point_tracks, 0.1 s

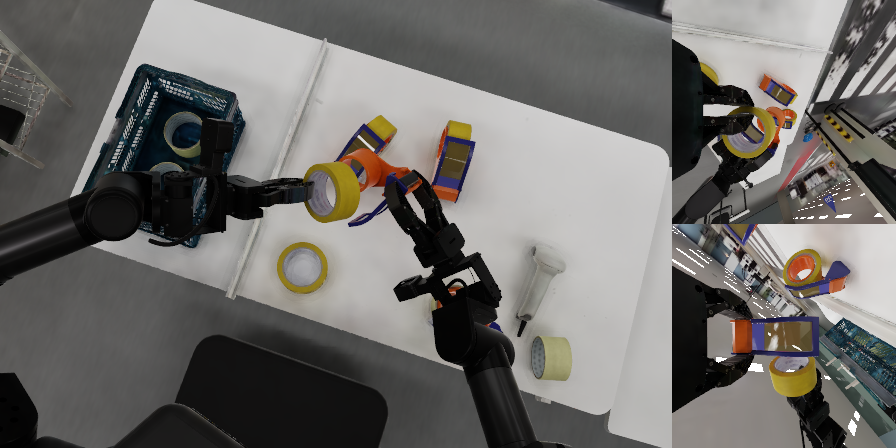R 114 -76 1089, -51 -86 -2, -53 34 -78, 60. L -57 -63 1095, 73 -15 66, 68 26 -69, 13. Camera 1293, 1 -19 -98
0: (435.6, 239.4, 1.092)
1: (410.7, 174.7, 1.120)
2: (390.5, 187.5, 1.058)
10: (247.7, 196.3, 1.016)
11: (310.0, 190.4, 1.084)
12: (297.9, 186.1, 1.107)

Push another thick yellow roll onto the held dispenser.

0: (435.7, 239.3, 1.092)
1: (405.8, 177.8, 1.104)
2: (395.9, 184.1, 1.074)
10: (250.0, 179.4, 1.025)
11: (310.1, 175.1, 1.096)
12: (303.1, 172.8, 1.110)
